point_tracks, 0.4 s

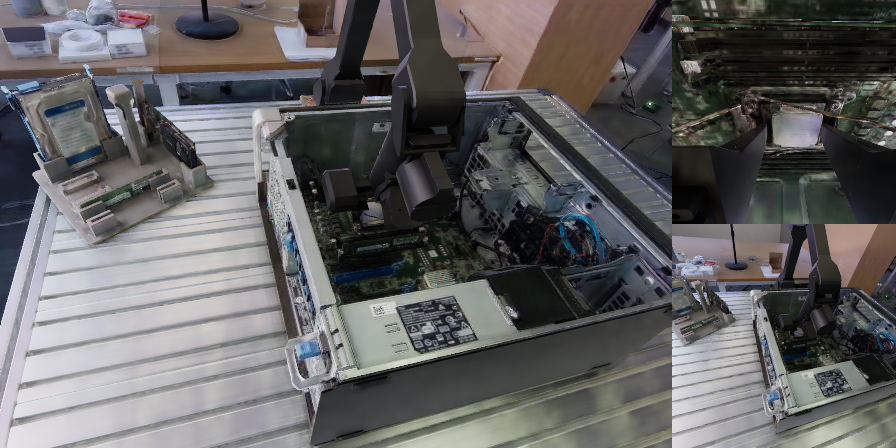R 62 -24 670, -17 47 86, -96 12 -25, 49. Camera 504, 11 -68 -72
0: (396.1, 165.2, 0.566)
1: (393.7, 206.8, 0.679)
2: (354.2, 211.4, 0.661)

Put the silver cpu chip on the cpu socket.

0: (398.1, 157.6, 0.555)
1: (396.1, 201.5, 0.668)
2: (355.0, 206.2, 0.650)
